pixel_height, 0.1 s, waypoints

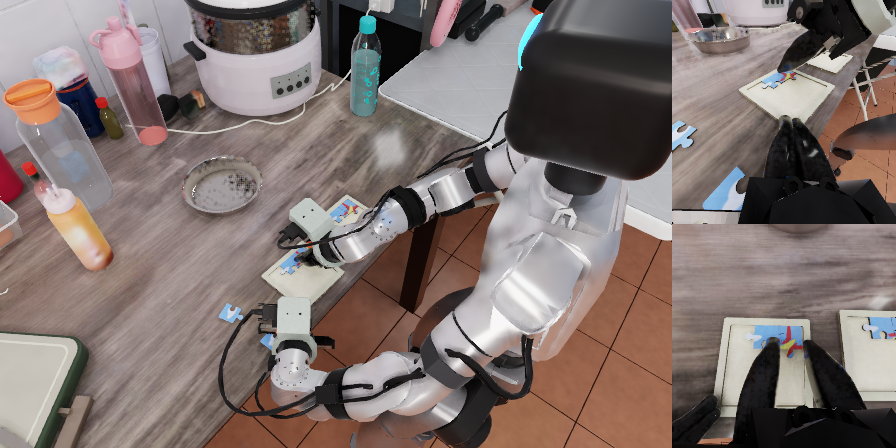R -55 713 514, -49 75 44, 67 0 74, 25. L -61 729 405, 3 37 93, 100 1 -3, 0. Camera 741, 0 78 63, 100 0 0

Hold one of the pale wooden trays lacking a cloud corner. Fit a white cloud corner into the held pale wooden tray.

R315251038503483510475 L302304026498499498501
